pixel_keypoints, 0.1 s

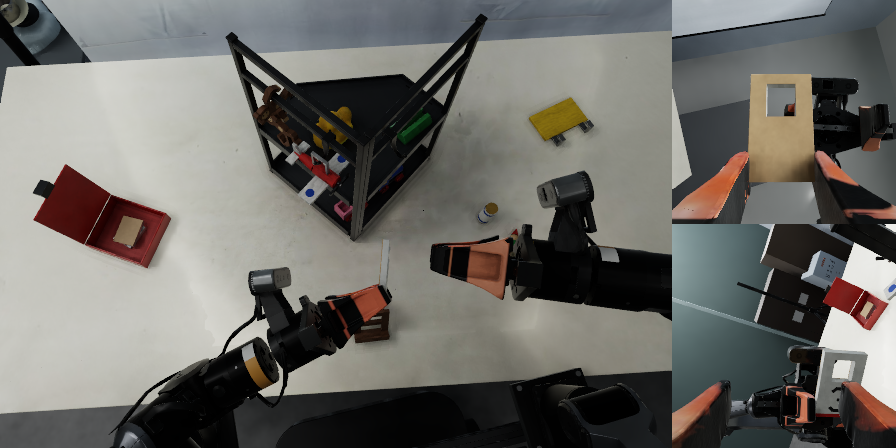R 108 32 482, -97 -11 22, 22 0 97, 72. L 46 83 546, 87 -49 -10, -15 -6 -99, 39. Camera 874, -1 -31 -95

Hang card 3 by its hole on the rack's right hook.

R733571500606552495606544504 L450686476538623459544612452
